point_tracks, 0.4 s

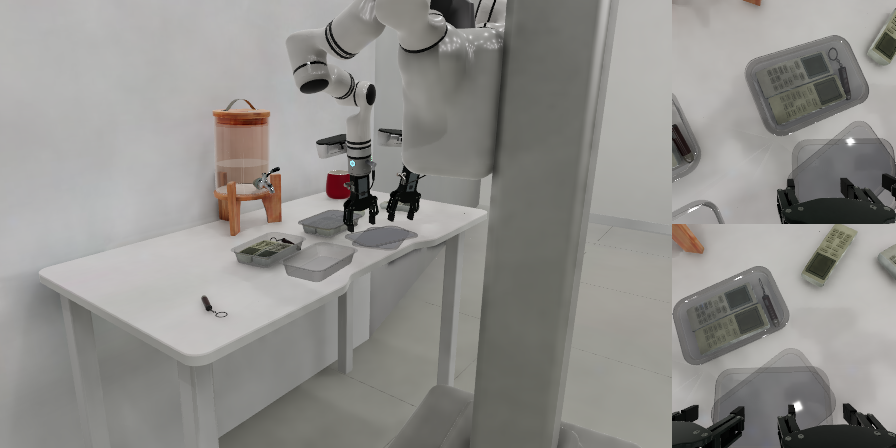R 175 -23 1388, -17 92 35, 83 -6 56, 62. L 64 -3 1316, 6 90 44, 82 -29 50, 62. Camera 425, 0 -96 -28
0: (411.3, 172.5, 1.346)
1: (389.5, 216.1, 1.366)
2: (412.6, 214.6, 1.411)
10: (359.6, 178.3, 1.263)
11: (374.0, 218.1, 1.336)
12: (348.4, 227.4, 1.295)

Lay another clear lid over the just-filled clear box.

0: (411.0, 176.9, 1.347)
1: (389.3, 220.4, 1.366)
2: (412.4, 218.8, 1.412)
10: (360.0, 182.5, 1.266)
11: (374.4, 221.8, 1.339)
12: (348.8, 231.3, 1.298)
